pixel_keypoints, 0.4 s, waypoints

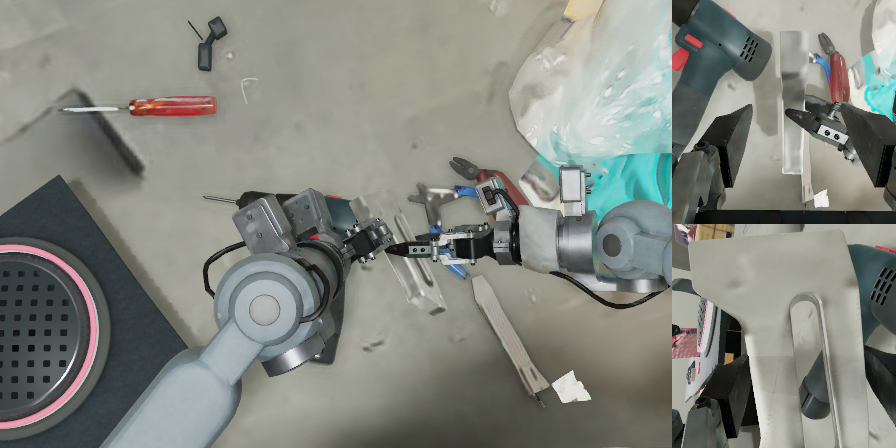R 83 28 1215, -92 4 39, 38 -12 92, 67. L 32 17 1119, 32 -19 93, 82 -45 -37, 58. Camera 1336, 0 -23 -97

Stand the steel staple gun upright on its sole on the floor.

R656537498557545512569537482 L496553505554498505503540503
